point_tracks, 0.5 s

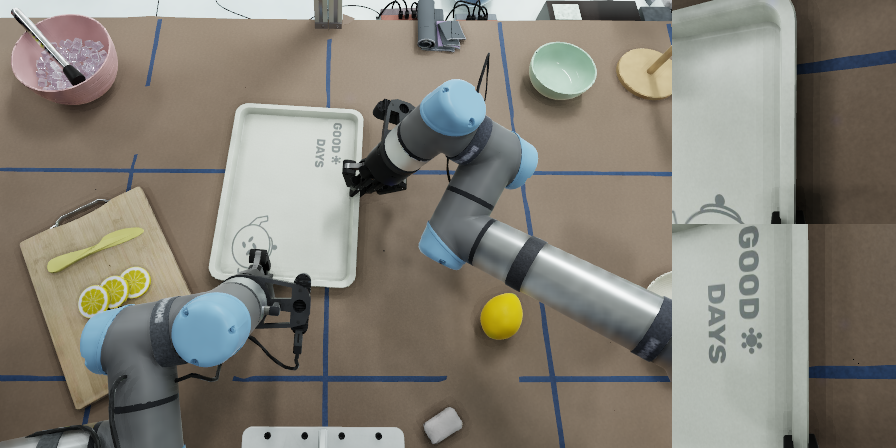R 41 -65 846, -40 30 86, 91 20 35, 12. L -126 102 782, 5 -5 100, -7 100 5, 11. Camera 794, 1 -34 -94
0: (387.7, 164.8, 0.742)
1: (349.6, 188.8, 0.841)
2: (364.1, 192.5, 0.852)
10: (250.2, 294.1, 0.662)
11: (266.1, 288.7, 0.783)
12: (267.1, 271.6, 0.781)

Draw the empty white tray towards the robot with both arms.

0: (389.7, 165.2, 0.741)
1: (353.9, 190.3, 0.841)
2: (363.1, 192.5, 0.848)
10: (255.2, 296.7, 0.662)
11: (270.2, 287.8, 0.782)
12: (270.7, 276.8, 0.781)
